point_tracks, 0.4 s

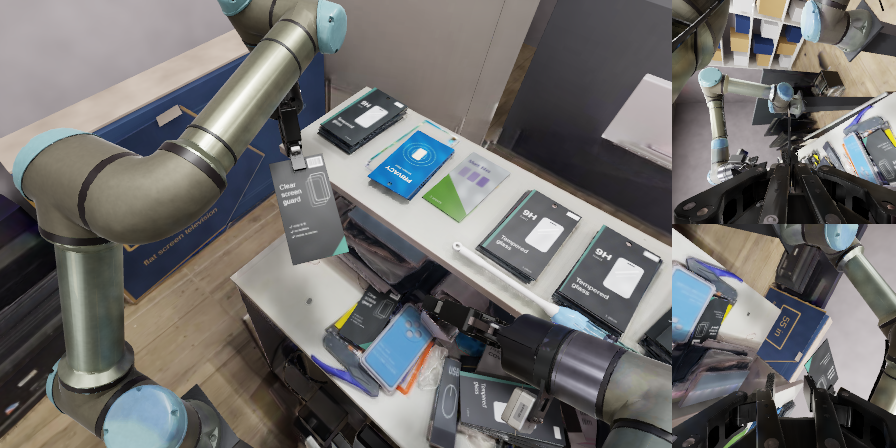R 147 120 547, -61 -19 77, -68 -38 -63, 35. L -68 -108 686, 25 93 -26, -9 29 95, 3. Camera 913, 0 -59 -81
0: (520.1, 343.5, 0.455)
1: (447.4, 311.8, 0.564)
2: (428.2, 302.6, 0.529)
10: (284.3, 107.6, 0.717)
11: (298.4, 167.1, 0.697)
12: (298.4, 161.5, 0.675)

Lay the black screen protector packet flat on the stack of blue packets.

0: (492.9, 348.4, 0.464)
1: (426.6, 310.1, 0.572)
2: (409.2, 298.4, 0.535)
10: (284.2, 107.5, 0.716)
11: (298.4, 166.7, 0.695)
12: (298.4, 161.9, 0.676)
